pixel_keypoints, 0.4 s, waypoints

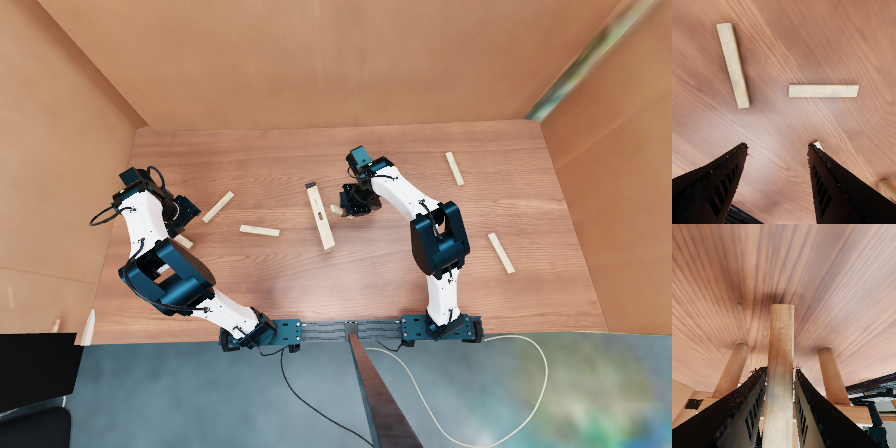R 26 -43 895, -42 42 81, 30 90 -31, 24. L -449 -9 845, -5 21 98, 65 -73 19, 57. Camera 917, -2 -33 -94

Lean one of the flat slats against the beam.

R524451498505477491506484499 L311480514345483512327512509
